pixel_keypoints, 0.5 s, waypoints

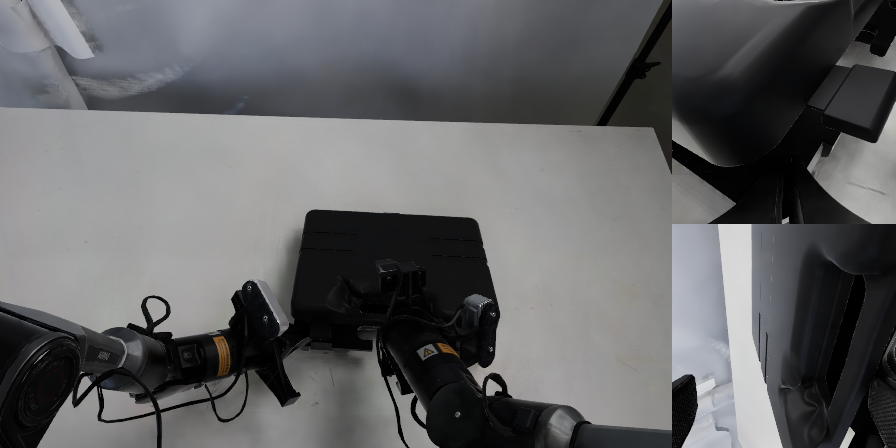R 66 96 668, -24 -36 90, 5 92 38, 90. L -43 155 736, 72 -1 69, 48 73 -49, 0. Camera 747, 0 -56 -83

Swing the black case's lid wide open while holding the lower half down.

R593675489560523480558645496 L394701524467687526460670525
